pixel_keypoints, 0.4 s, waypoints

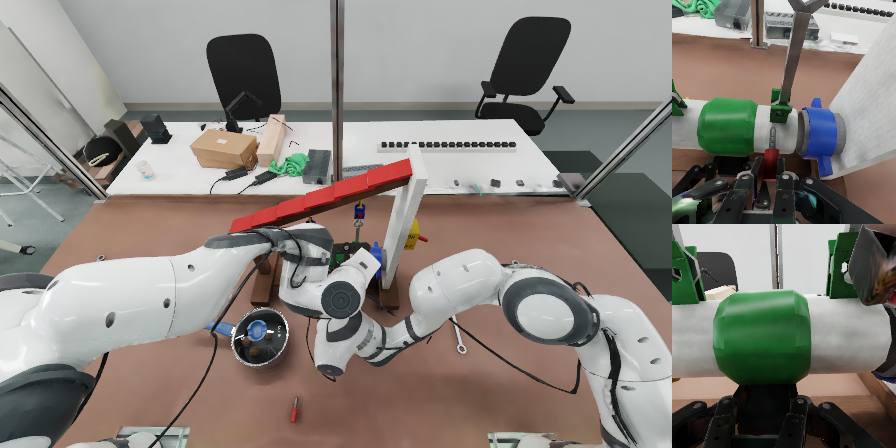R -4 174 937, 3 -55 84, 100 5 0, 41. L 54 142 813, 13 1 99, 99 -7 -13, 15. Camera 930, 0 -63 -78

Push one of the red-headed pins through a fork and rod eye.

R498611501496572500502573500 L516576500524565501517565499
